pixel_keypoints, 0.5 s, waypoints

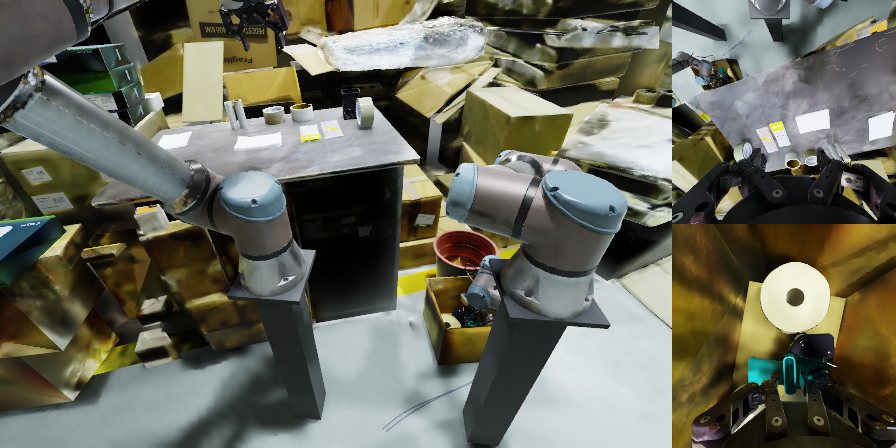R 566 387 1231, 9 81 58, -20 -55 81, 37. L -178 -442 772, 15 45 88, -98 -4 18, 88. Camera 1159, -8 -81 -58

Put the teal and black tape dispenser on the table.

R645615503641648515638642491
